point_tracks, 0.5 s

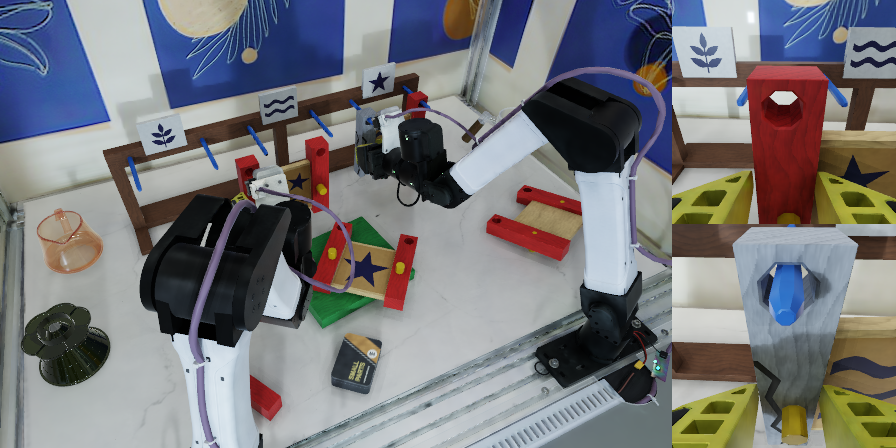R 72 -160 986, -47 -42 78, 88 -34 34, 32. L -138 -50 806, -44 -63 64, 90 -30 32, 33. Camera 693, 0 -71 -70
0: (403.7, 166.2, 0.893)
1: (359.5, 150.9, 0.977)
2: (381.0, 143.8, 0.995)
10: (280.6, 240.9, 0.730)
11: (269.5, 190.5, 0.815)
12: (240.0, 199.1, 0.798)

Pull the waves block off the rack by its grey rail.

0: (415.8, 178.9, 0.861)
1: (377.8, 159.2, 0.953)
2: (386.4, 156.5, 0.959)
10: (280.6, 240.9, 0.730)
11: (260.5, 193.1, 0.810)
12: (249.3, 196.4, 0.803)
